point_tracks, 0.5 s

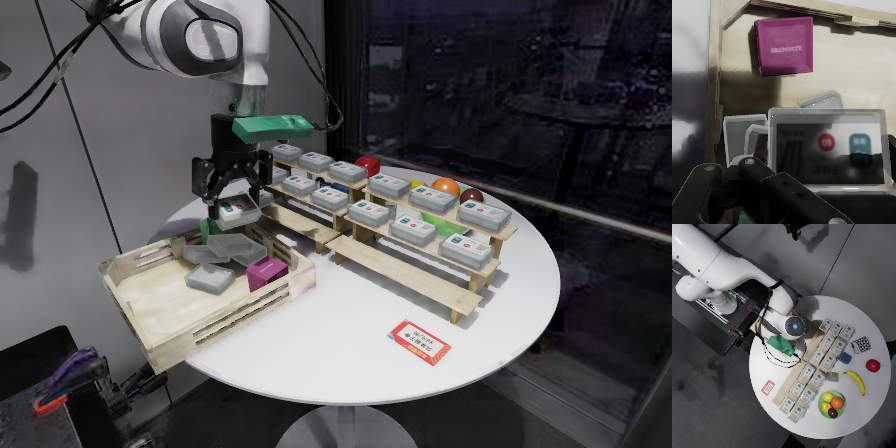R -176 -20 659, -12 91 39, -65 23 -73, 76. Camera 453, -1 -87 -49
0: (235.8, 144.0, 0.612)
1: (257.1, 206.9, 0.694)
2: (210.6, 218.5, 0.624)

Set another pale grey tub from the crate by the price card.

0: (244.1, 150.7, 0.606)
1: (255.9, 216.3, 0.672)
2: (227.4, 222.6, 0.633)
